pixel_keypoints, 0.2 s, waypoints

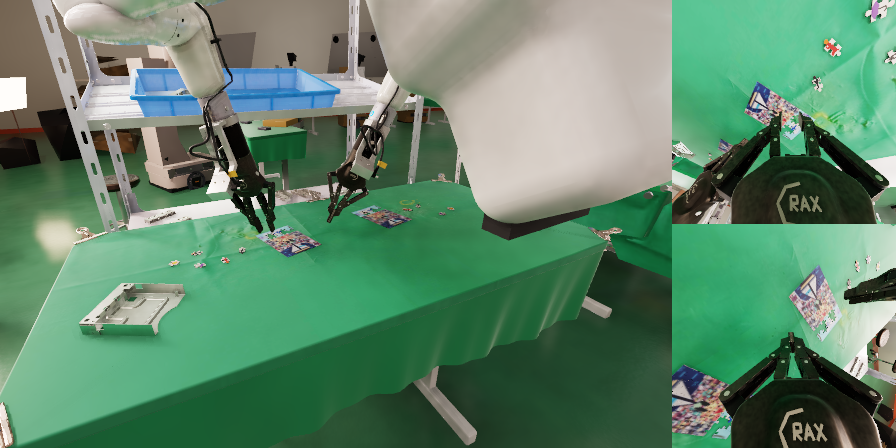R -15 -15 882, -45 88 15, -89 -43 -16, 0. L -167 7 816, 24 84 49, -94 7 34, 30. Camera 381, 0 -92 -40

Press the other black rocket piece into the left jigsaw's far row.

R515434493495499488488493489 L403436497410505502429505492
